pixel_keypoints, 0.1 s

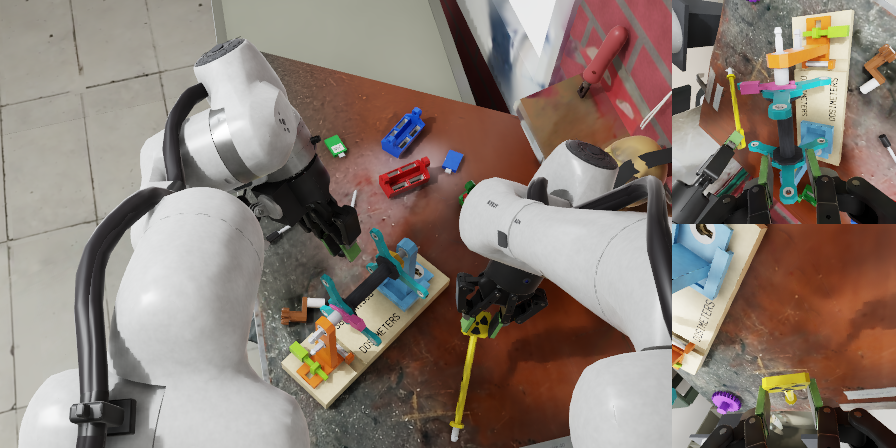R 216 153 1174, -28 70 66, 96 21 18, 39. L 11 35 1121, 44 70 57, -65 -19 74, 35. Camera 1208, 0 -51 -86

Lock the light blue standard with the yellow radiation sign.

R678556484636625495648627490 L469446500494530501521543498
